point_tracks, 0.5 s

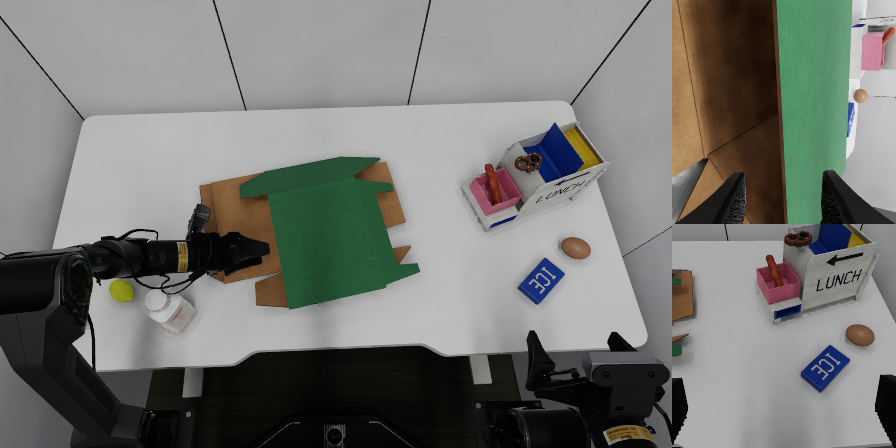R 318 158 601, 5 -56 82, 100 1 -5, 100. L -145 55 846, 86 0 50, 46 -43 -78, 38. Camera 880, 0 -42 -91
0: (616.1, 426.4, 0.502)
1: (528.5, 341.2, 0.604)
2: (621.0, 343.5, 0.598)
10: (193.6, 255.3, 0.786)
11: (264.1, 247.3, 0.823)
12: (254.1, 258.9, 0.869)

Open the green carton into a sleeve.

10: (196.6, 251.9, 0.795)
11: (266.8, 246.9, 0.827)
12: (257.7, 259.4, 0.872)
